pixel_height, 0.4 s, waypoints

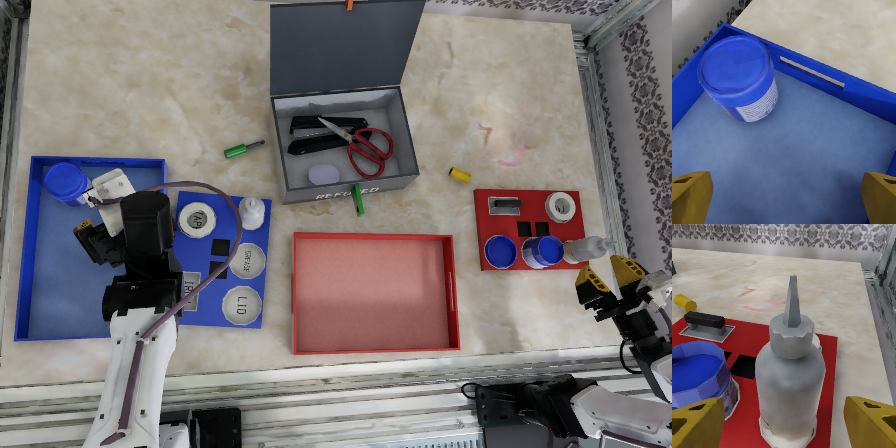R 643 780 117, -29 21 93, 95 -1 30, 60. L -194 775 178, -47 66 58, 82 10 56, 73. Camera 860, 18 96 22, 98 -19 0

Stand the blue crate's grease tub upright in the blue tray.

R602266080500500500501 L091205083527498509501
